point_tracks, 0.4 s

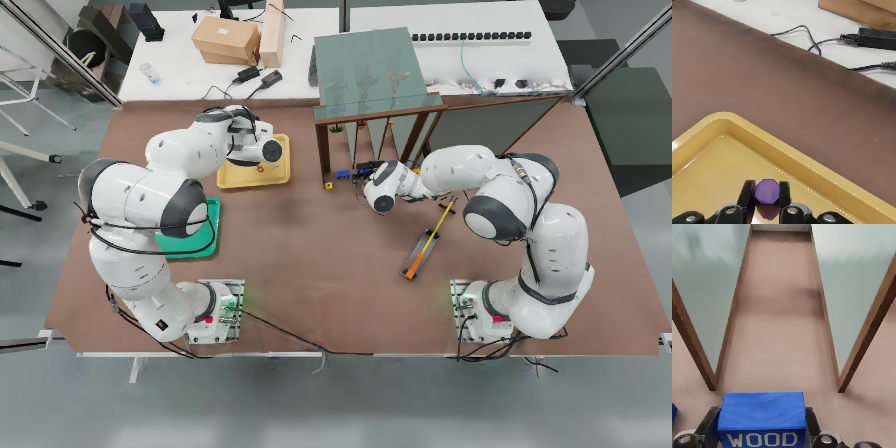R 132 -234 1162, -9 -48 87, 99 -15 2, 56. L -371 -353 1101, -49 -35 80, 75 -63 18, 17. Camera 1051, -2 -32 -95
0: (370.4, 181.3, 1.057)
1: (356.7, 173.8, 1.161)
2: (373.2, 171.4, 1.162)
10: (256.8, 145.0, 1.005)
11: (253.7, 139.8, 1.104)
12: (246.7, 144.7, 1.097)

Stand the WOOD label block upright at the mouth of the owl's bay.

0: (372.8, 179.6, 1.056)
1: (363.3, 171.8, 1.161)
2: (371.0, 170.8, 1.162)
10: (256.9, 145.0, 1.005)
11: (252.2, 140.9, 1.103)
12: (248.4, 143.6, 1.099)
